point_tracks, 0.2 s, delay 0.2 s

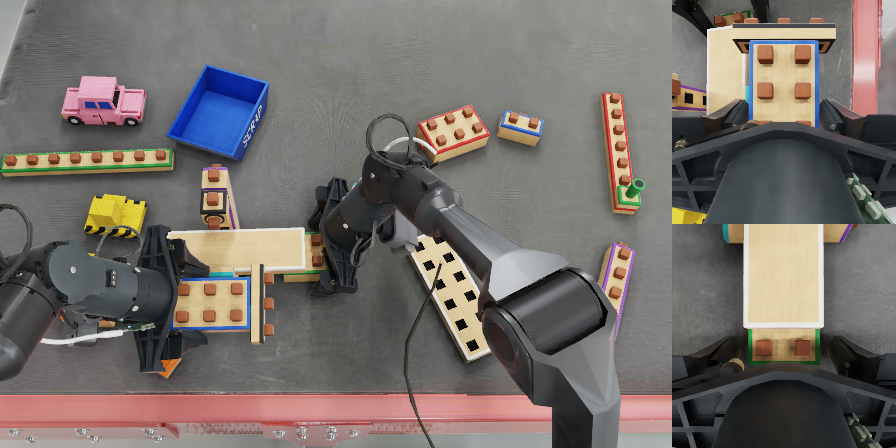R -24 44 907, -42 45 79, -5 -88 48, 84. L -172 98 774, 43 23 88, 3 96 -26, 63. Camera 840, 3 -46 -88
0: (357.3, 216.3, 0.812)
1: (320.9, 288.7, 0.882)
2: (318.0, 223.0, 0.931)
10: (124.4, 291.6, 0.669)
11: (194.1, 339.3, 0.763)
12: (196.2, 271.1, 0.785)

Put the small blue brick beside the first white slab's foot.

0: (357.3, 216.9, 0.813)
1: (320.4, 276.2, 0.892)
2: (318.6, 235.3, 0.923)
10: (124.5, 291.5, 0.669)
11: (194.6, 322.1, 0.769)
12: (195.6, 287.4, 0.780)
